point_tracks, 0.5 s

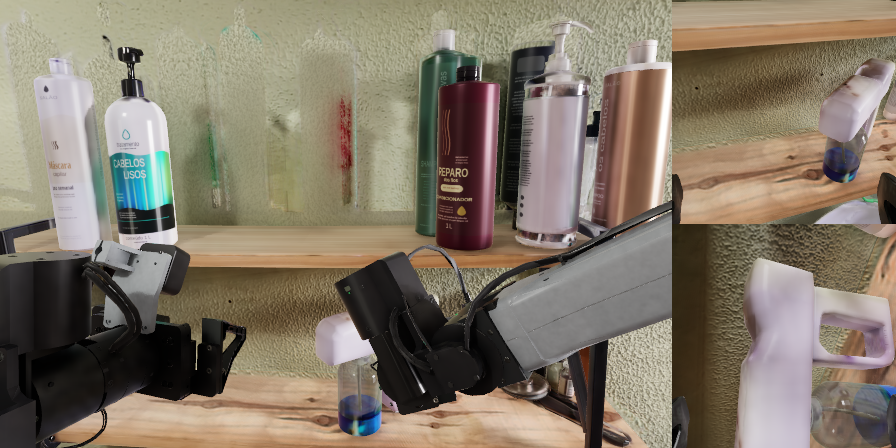R 96 147 557, 17 9 98, 28 95 -14, 97. L -151 115 461, 33 -3 94, 94 4 -33, 98. Camera 438, -2 -98 -19
0: (409.8, 355.6, 0.439)
1: (396.6, 292.7, 0.565)
2: (423.5, 381.3, 0.549)
10: (102.5, 369.4, 0.348)
11: (244.0, 337.0, 0.442)
12: (153.0, 323.8, 0.481)

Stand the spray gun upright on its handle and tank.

0: (412.8, 368.3, 0.437)
1: (396.7, 304.6, 0.565)
2: (425.3, 394.8, 0.545)
10: (102.2, 369.3, 0.348)
11: (244.0, 336.8, 0.442)
12: (152.6, 323.6, 0.481)
